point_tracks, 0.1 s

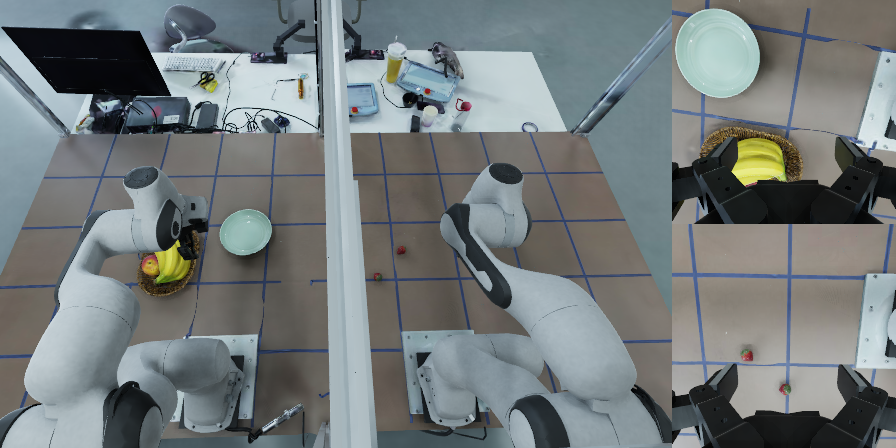R 355 49 1028, -1 48 88, 4 88 -48, 85. L -411 53 1019, -2 46 89, 19 87 -45, 85. Camera 1244, 2 -47 -88
0: (471.3, 220.6, 0.923)
1: (453.3, 225.0, 1.054)
2: (460.6, 257.1, 1.003)
10: (179.0, 223.0, 0.913)
11: (194.8, 258.6, 0.996)
12: (194.6, 226.3, 1.043)

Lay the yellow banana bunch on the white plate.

10: (170.4, 223.5, 0.948)
11: (193.2, 255.7, 1.034)
12: (179.5, 229.2, 1.074)
